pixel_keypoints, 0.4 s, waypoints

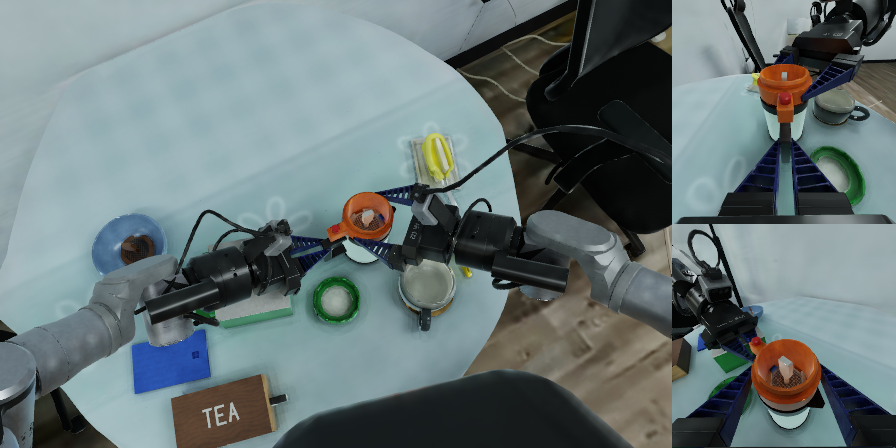R 53 -12 803, -90 -21 37, 36 -86 37, 86. L -21 39 830, 84 -26 47, 45 83 -34, 16. Camera 867, 0 -38 -92

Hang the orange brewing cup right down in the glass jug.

R599516511522528513539460506 L426564500491540503486526497
